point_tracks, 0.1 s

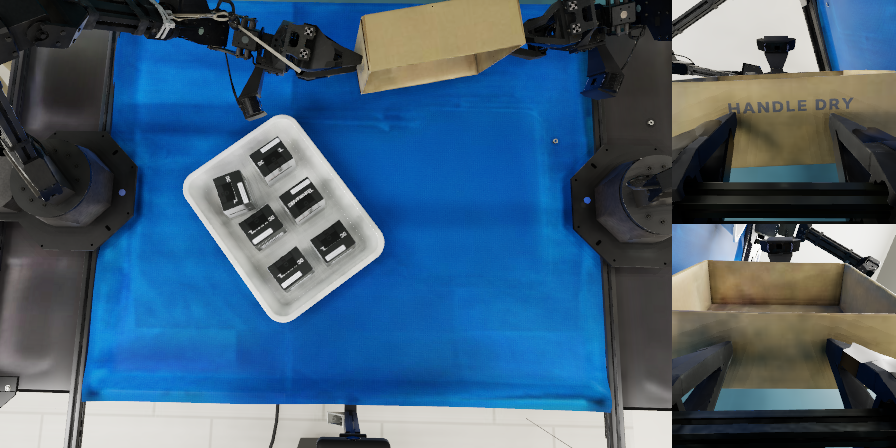R 255 -276 783, -97 23 2, 1 14 -99, 69. L 22 -243 788, 97 22 8, -5 -14 99, 69. Camera 877, -1 -18 -98
0: (585.1, 20.8, 0.780)
1: (496.9, 45.6, 0.827)
2: (516.8, 32.9, 0.739)
10: (272.6, 42.9, 0.778)
11: (348.6, 67.3, 0.832)
12: (353.4, 57.7, 0.744)

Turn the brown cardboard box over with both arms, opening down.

0: (581.2, 20.6, 0.773)
1: (492.9, 47.8, 0.824)
2: (512.9, 46.8, 0.739)
10: (275.7, 34.7, 0.763)
11: (351.0, 60.4, 0.823)
12: (356.2, 61.8, 0.739)
